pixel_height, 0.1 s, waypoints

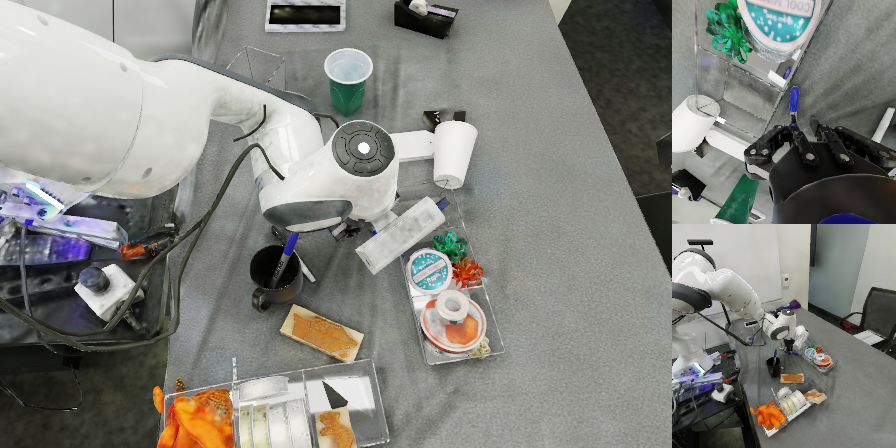R 62 720 366, 8 98 19, -81 18 -55, 29. Camera 752, 1 89 46, 100 -1 0

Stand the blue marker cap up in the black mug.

R367223014502498497501
